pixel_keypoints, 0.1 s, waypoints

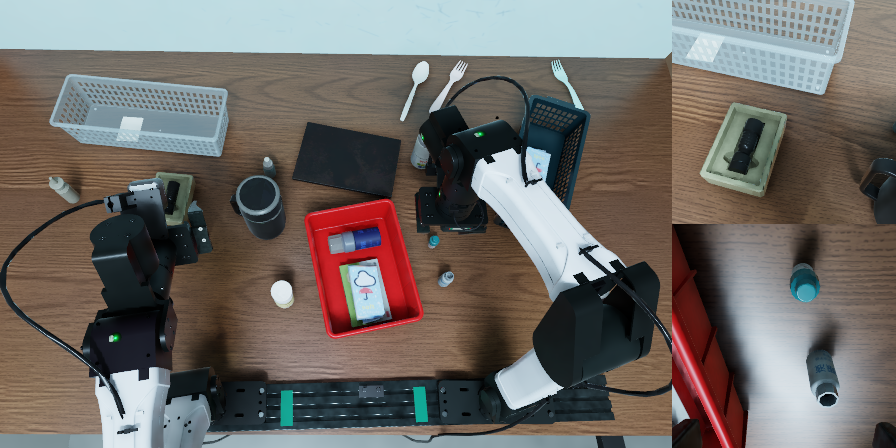R 183 7 801, 1 41 91, 100 1 -1, 61. L -259 -16 698, -16 -59 79, 99 -14 9, 92. Camera 891, 2 -36 -93

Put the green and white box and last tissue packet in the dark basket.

R566522479534561481578555486 L317562498367475499289493500
